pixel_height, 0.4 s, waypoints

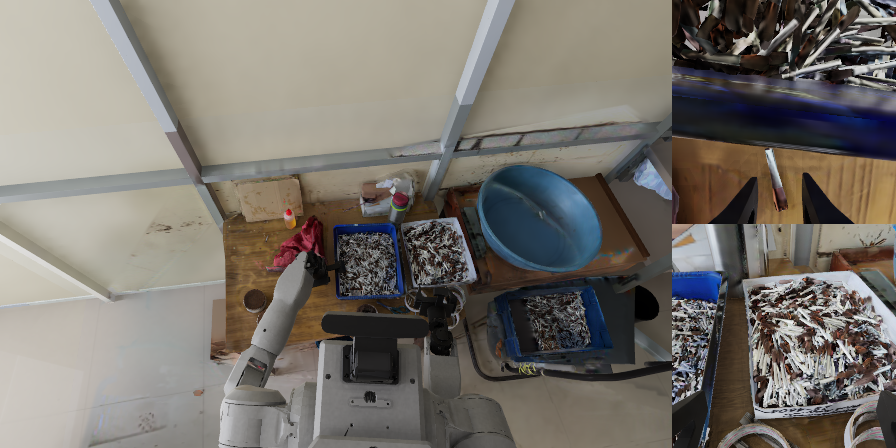R 334 1264 444, 9 36 93, 100 -2 -8, 89. L -46 1405 531, 26 97 2, 17 -2 -98, 24. Camera 1432, 0 87 49, 100 0 0

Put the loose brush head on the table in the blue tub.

R433290166 L325281020501499501502
